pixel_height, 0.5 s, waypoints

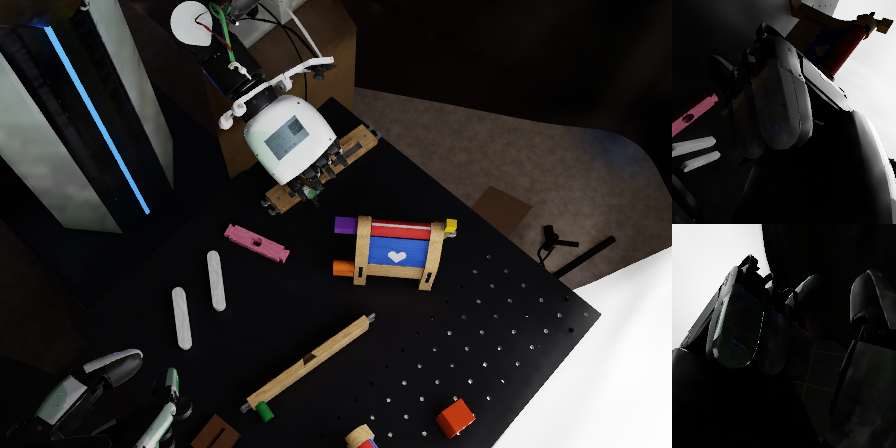R -169 644 140, 39 -18 90, -90 15 42, 22, tips 38 95 69, 39 49 74, 23 75 5, 40 72 -8, 55 70 -19. L -49 855 457, -6 100 -6, 63 -1 -78, 44, tips 16 -108 83, 17 -37 84, 14 -73 18, 31 -73 7, 48 -74 -3. Camera 913, 0 91 41, 100 0 0

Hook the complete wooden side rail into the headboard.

R150371269500500500506t500499500i500501500m500500500 L304169044501498498505t500501500i500500500m500500500r500500500
